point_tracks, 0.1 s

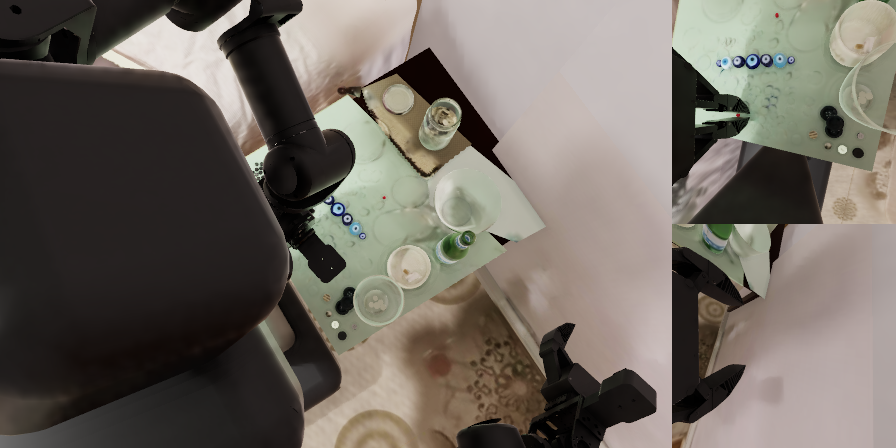R 407 188 805, 55 -47 69, 73 67 -13, 94. L -82 24 986, 0 19 98, -74 66 -13, 5. Camera 986, 0 -19 -98
0: (578.3, 397.8, 0.722)
1: (566.8, 318.7, 0.812)
2: (625.1, 369.8, 0.797)
10: (287.5, 224.4, 0.869)
11: (288.2, 240.7, 0.985)
12: (298.1, 232.0, 0.988)

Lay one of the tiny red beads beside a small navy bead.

10: (286.7, 223.7, 0.862)
11: (288.6, 239.2, 0.978)
12: (296.5, 232.3, 0.981)
